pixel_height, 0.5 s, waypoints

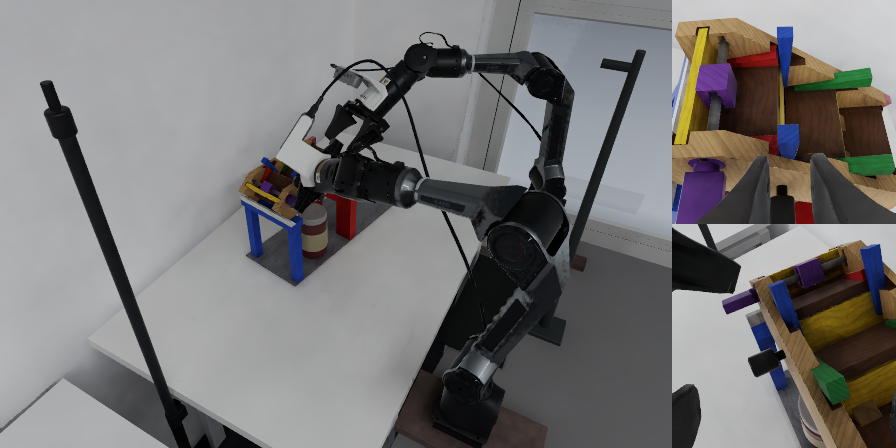R 14 479 864, -69 57 -45, -46 13 88, 88. L -60 497 760, -40 50 77, 50 -58 64, 18. Camera 775, 0 63 78, 100 0 0

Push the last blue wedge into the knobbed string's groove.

R343141296500500500501 L302166297488516510482
